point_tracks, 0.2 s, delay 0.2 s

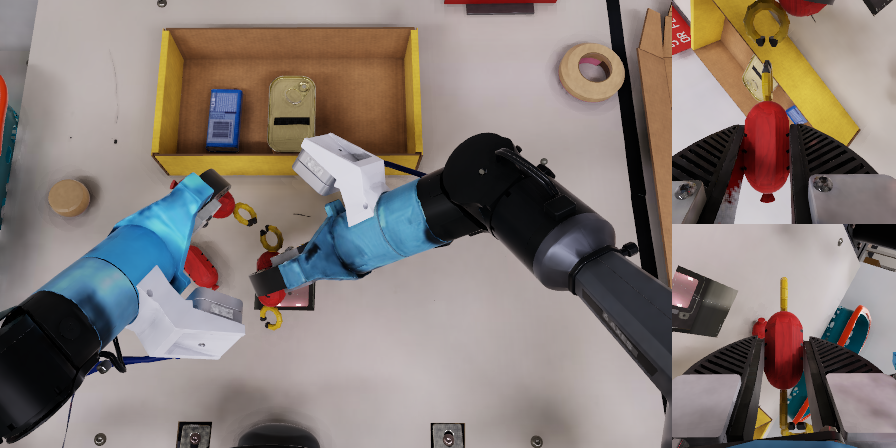R -61 52 587, -75 33 57, -52 23 -82, 27. L -123 -22 550, 29 -45 84, -61 59 53, 27. Camera 834, -1 -27 -96
0: (369.2, 237.5, 0.519)
1: (288.8, 269.0, 0.607)
2: (260.2, 283.5, 0.568)
10: (129.4, 265.8, 0.448)
11: (192.4, 215.4, 0.562)
12: (217.4, 184.2, 0.537)

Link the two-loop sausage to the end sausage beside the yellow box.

0: (368.8, 241.4, 0.515)
1: (280.3, 278.2, 0.591)
2: (268.3, 284.8, 0.575)
10: (125.8, 260.2, 0.449)
11: (193.9, 201.9, 0.556)
12: (204.5, 188.6, 0.545)
